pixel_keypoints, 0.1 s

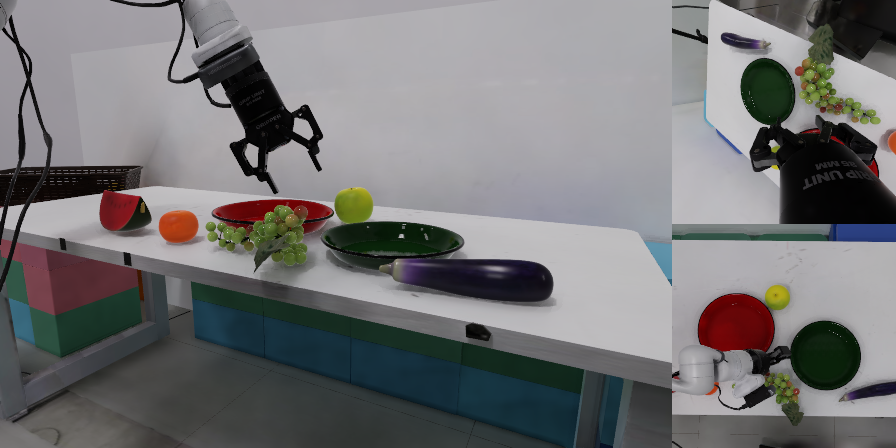R -63 -72 716, 46 88 15, -89 45 7, 73. Camera 203, 0 -98 -22

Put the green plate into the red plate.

R427347514489421502438464512
